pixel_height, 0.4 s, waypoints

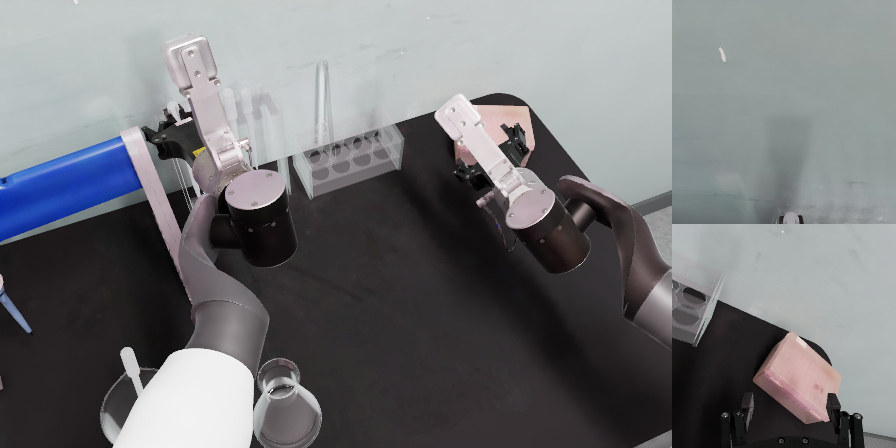R 214 691 601, -6 47 88, 76 -55 35, 70. L -202 584 563, -51 26 82, 85 0 52, 7. Camera 796, 0 83 56, 100 0 0

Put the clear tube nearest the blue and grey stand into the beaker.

R486149105500500500501 L182123257500488500493
